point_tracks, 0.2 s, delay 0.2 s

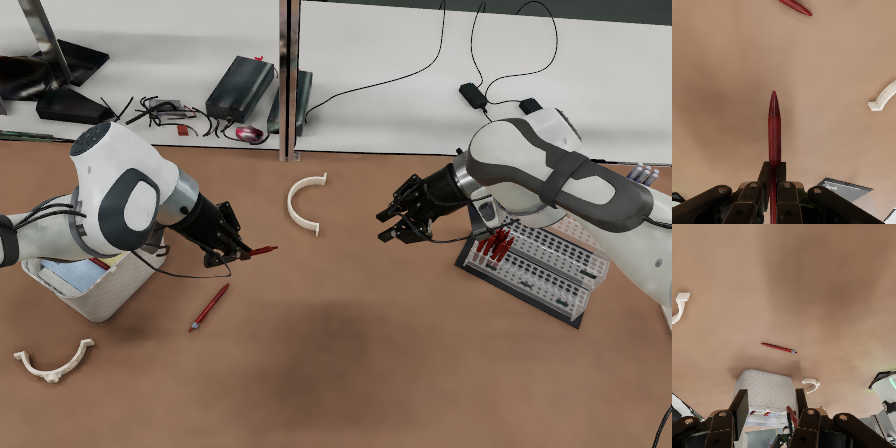R 89 5 950, -73 45 52, 2 77 -64, 44. L -173 53 965, 46 48 75, 4 -85 52, 9. Camera 1097, 9 -57 -82
0: (438.6, 195.7, 0.887)
1: (383.2, 213.8, 0.970)
2: (385.9, 240.5, 0.930)
10: (200.9, 221.6, 0.875)
11: (244.2, 245.8, 0.972)
12: (242.2, 259.2, 0.957)

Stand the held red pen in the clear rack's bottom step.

0: (418.9, 206.8, 0.872)
1: (360.0, 219.3, 0.948)
2: (362.5, 248.5, 0.911)
10: (227.2, 225.3, 0.881)
11: (272.8, 248.7, 0.971)
12: (272.6, 258.0, 0.960)
